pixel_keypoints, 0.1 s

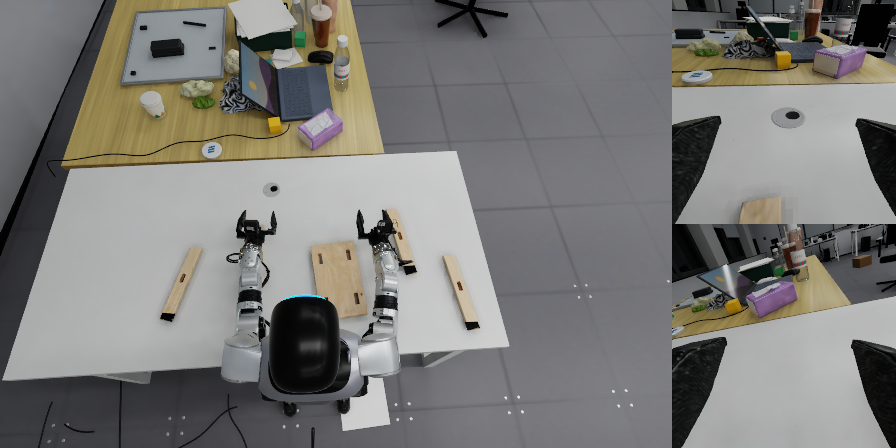R 106 -32 1103, -17 -86 48, 95 -1 32, 73. L -234 -30 1128, 4 -85 53, 100 3 -2, 81. Camera 1097, 1 -46 -89

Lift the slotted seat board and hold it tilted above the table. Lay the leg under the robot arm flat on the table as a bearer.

R546545477522497498547496493 L416547478438499490407497490
